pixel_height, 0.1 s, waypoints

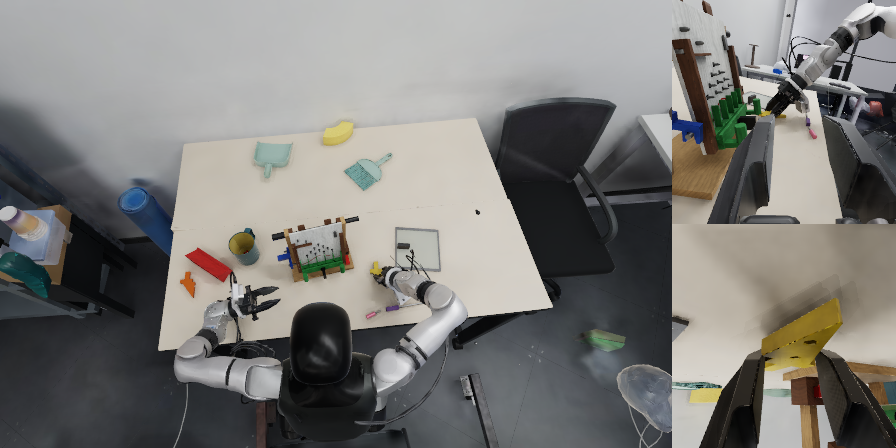R 118 1091 420, -38 79 48, -78 1 -62, 32. L -187 961 309, 95 -15 27, 25 -15 -96, 32. Camera 1110, -2 88 48, 100 2 0

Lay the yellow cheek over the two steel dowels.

R375273059479506514468 L275294149500500500501
